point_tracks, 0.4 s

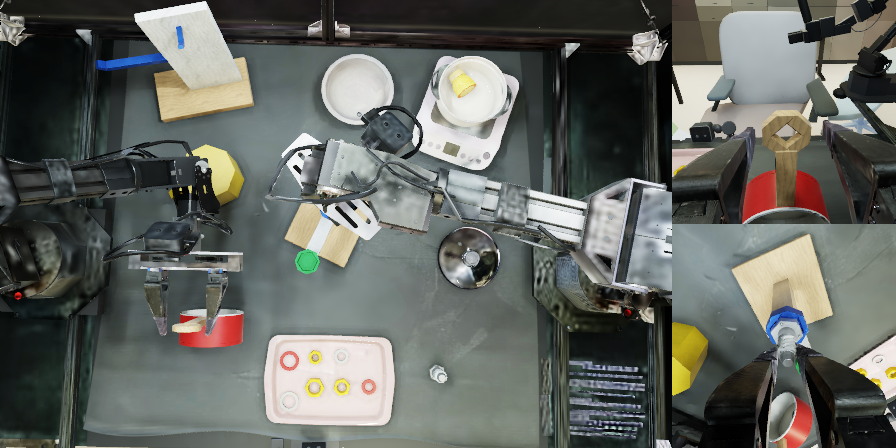R -6 -32 679, -1 8 100, 70 71 -6, 14. L -211 145 662, -3 100 -8, -100 -4 -6, 54. Camera 860, 1 -9 -100
0: (331.8, 188.9, 0.559)
1: (323.8, 193.8, 0.680)
2: (340.1, 210.4, 0.678)
10: (191.1, 242.1, 0.672)
11: (159.4, 326.7, 0.660)
12: (212.9, 327.9, 0.664)

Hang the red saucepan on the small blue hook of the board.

0: (331.8, 189.0, 0.559)
1: (327.1, 197.2, 0.680)
2: (336.8, 207.1, 0.678)
10: (176.6, 255.0, 0.605)
11: (158.9, 327.4, 0.659)
12: (212.2, 328.7, 0.662)
